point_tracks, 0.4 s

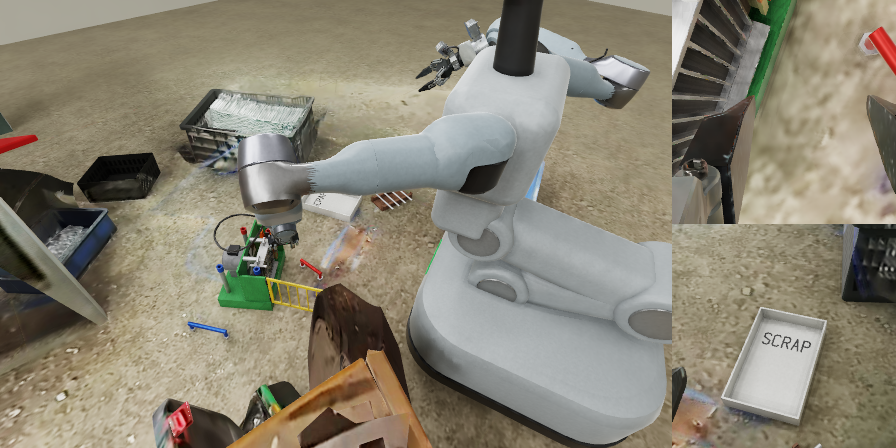R 283 -487 1250, -81 36 46, 7 -72 69, 101. L -171 83 1179, -12 37 92, 97 -17 19, 45. Camera 1090, 0 -70 -71
0: (449.8, 65.3, 1.195)
1: (418.5, 92.8, 1.208)
2: (415.5, 77.2, 1.292)
10: (283.4, 236.9, 1.068)
11: (293.8, 247.3, 1.185)
12: (274.3, 251.0, 1.172)

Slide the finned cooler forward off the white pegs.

10: (274.1, 234.5, 1.052)
11: (286.9, 246.2, 1.167)
12: (266.8, 248.7, 1.158)
